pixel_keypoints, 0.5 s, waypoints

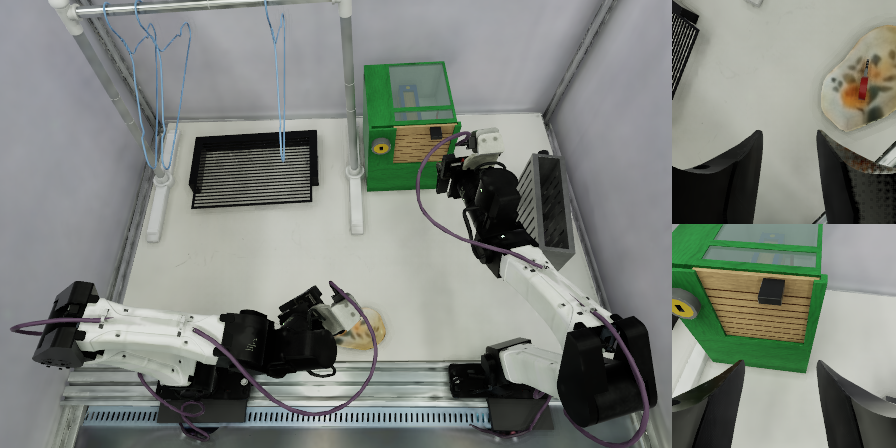R 246 -127 912, -15 -78 60, 99 -14 5, 56. L -45 164 861, 42 -35 84, 57 82 6, 44. Camera 980, -4 -50 -87

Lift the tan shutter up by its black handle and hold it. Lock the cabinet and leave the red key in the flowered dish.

R637474500601413500634405500 L446673493488643495467600495
